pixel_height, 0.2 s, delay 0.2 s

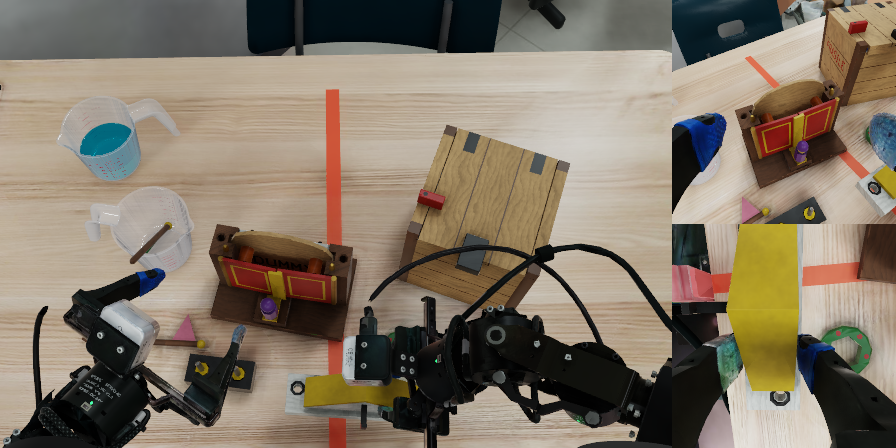R 55 771 161, -45 89 0, 5 3 100, 32. L -129 643 220, 53 26 80, 83 3 -56, 92. Camera 865, 0 90 43, 100 0 0

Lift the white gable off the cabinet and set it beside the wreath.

R396410064502494496468
